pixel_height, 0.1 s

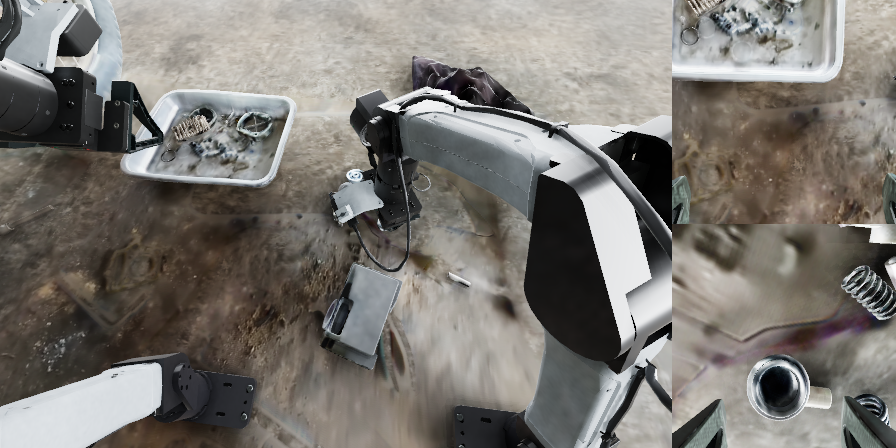R 67 516 280, -2 100 1, -35 -2 94, 57. L -273 252 253, 5 89 46, 99 -1 -10, 98. Camera 562, -5 89 45, 100 5 0

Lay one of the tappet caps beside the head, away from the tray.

R386218035498502499501 L112133310
